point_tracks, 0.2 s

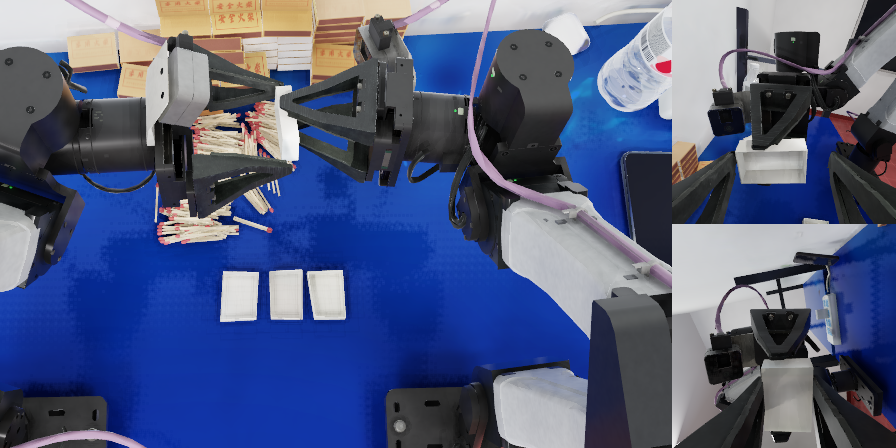R -32 -87 679, -100 -8 -4, -7 41 91, 32. L -52 -76 666, 99 -6 13, 11 91 -41, 68. Camera 852, 10 -24 -97
0: (442.8, 129.0, 0.684)
1: (296.9, 99.3, 0.655)
2: (295.0, 133.1, 0.702)
10: (115.9, 135.3, 0.651)
11: (275.0, 177.2, 0.648)
12: (266.5, 81.6, 0.684)

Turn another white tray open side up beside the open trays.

0: (442.8, 128.9, 0.684)
1: (296.7, 101.4, 0.658)
2: (295.2, 131.2, 0.700)
10: (122.6, 134.4, 0.657)
11: (281.0, 173.4, 0.655)
12: (270.1, 80.2, 0.693)
